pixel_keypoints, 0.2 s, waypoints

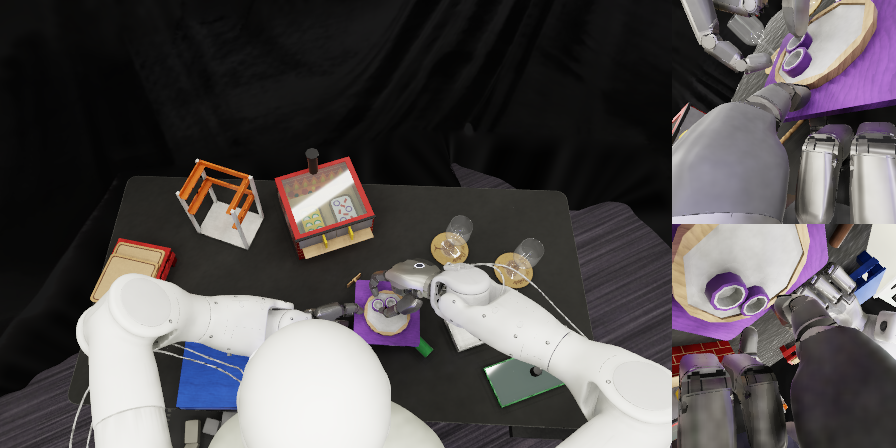R 96 170 1094, -46 59 66, 26 80 -54, 29, tips -49 -79 199, -46 -114 197, -28 -76 99, -8 -78 93, 10 -84 81. L 58 194 1124, 98 -16 15, -5 51 86, 4, tips -37 93 193, -37 104 193, -19 77 101, 2 79 94, 20 86 84. Camera 1165, -1 -46 -89

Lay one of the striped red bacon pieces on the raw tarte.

R578569483545596488553630485t500500500 L474643500525630497526626502t500499500i500501500
